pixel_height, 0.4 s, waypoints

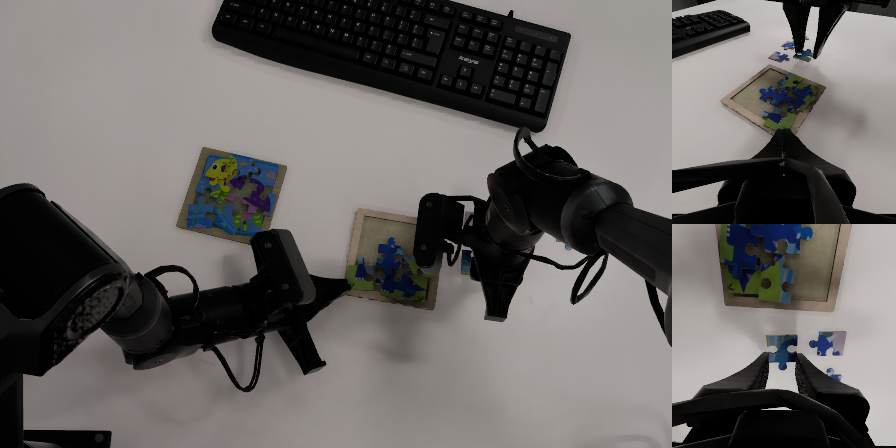R 165 821 238, 0 100 -1, 16 1 99, 28. L -7 837 212, 78 53 33, 39 0 -92, 0. Camera 852, -1 94 33, 100 1 0

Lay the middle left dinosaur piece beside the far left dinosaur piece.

R493266017500498499513 L336289012498500503500
